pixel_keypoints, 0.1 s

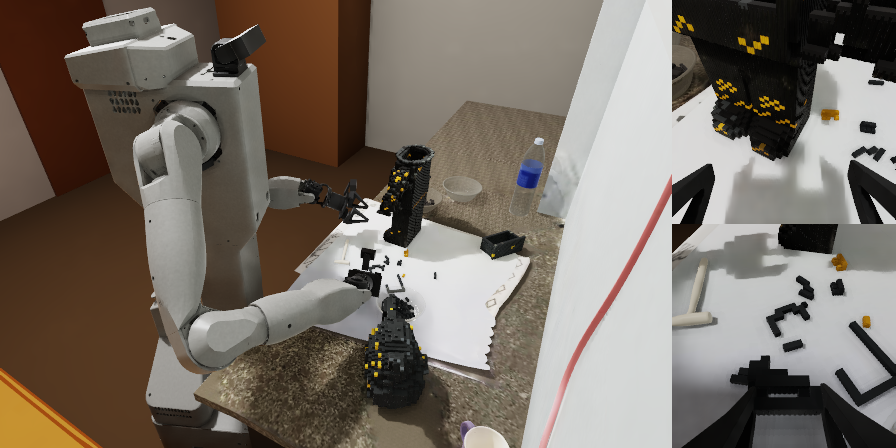R 103 173 1350, 24 -4 97, 96 17 -23, 43. L 107 -40 1550, 92 35 16, -7 58 -81, 89. Camera 964, 0 -83 -56

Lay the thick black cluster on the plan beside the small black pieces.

R519600497519586496535591498 L499465501529495502529471501
